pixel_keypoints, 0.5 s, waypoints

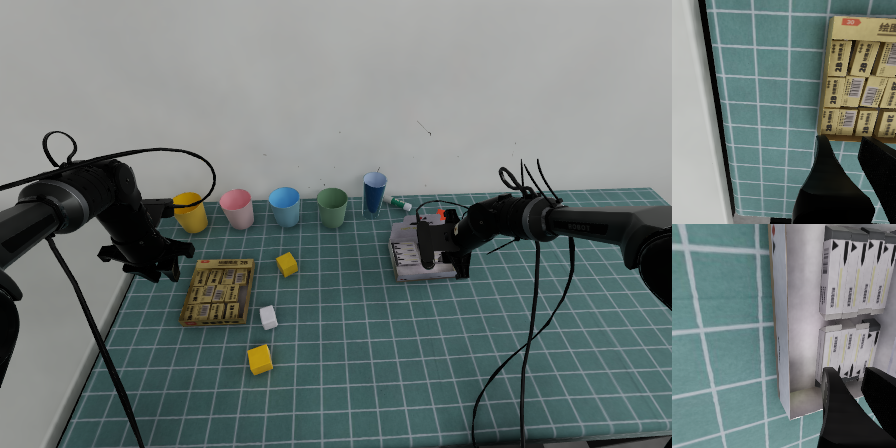R 240 64 683, -4 35 93, -5 -94 35, 24. L -315 93 558, -2 66 75, 100 -4 6, 28. Camera 603, 1 -66 -75

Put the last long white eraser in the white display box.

R636508399609559404606535409 L299513501343574500319576501
